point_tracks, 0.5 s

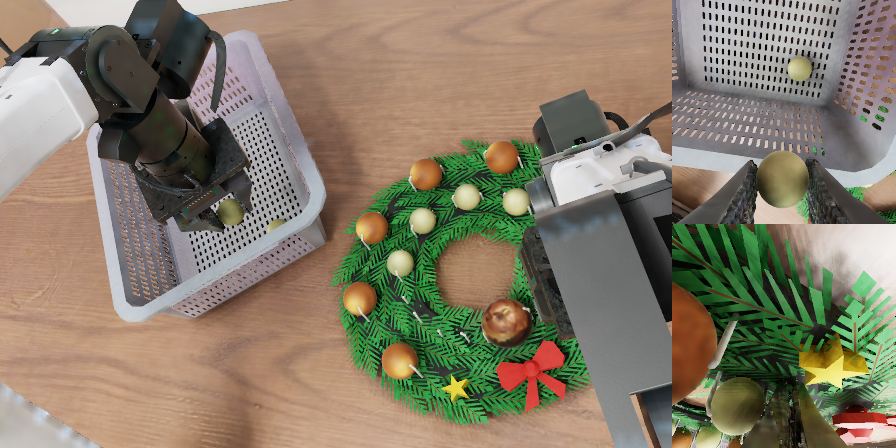R 207 84 695, 2 48 87, 18 86 -48, 0. L -111 -14 761, 33 45 83, 83 -56 -3, 27. Camera 699, -39 -48 -79
0: (590.2, 256.6, 0.590)
1: (550.8, 303.2, 0.699)
2: (557.6, 322.5, 0.690)
10: (170.3, 150.0, 0.661)
11: (248.5, 198.3, 0.760)
12: (210.9, 223.7, 0.761)

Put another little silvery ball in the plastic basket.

0: (594.9, 268.5, 0.596)
1: (559.4, 316.6, 0.704)
2: (566.3, 335.7, 0.694)
10: (170.7, 172.2, 0.739)
11: (240.6, 217.4, 0.837)
12: (209.5, 235.1, 0.840)
